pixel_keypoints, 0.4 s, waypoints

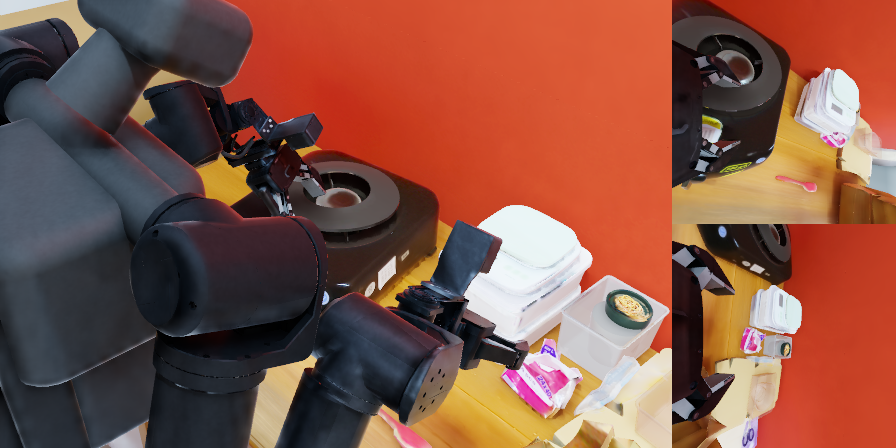R 185 129 996, 54 7 84, 75 41 -52, 107. L -44 -19 1327, 57 68 46, -35 71 -61, 81. Camera 973, 0 -79 -62

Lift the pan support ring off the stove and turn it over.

L423393521456501520478435522
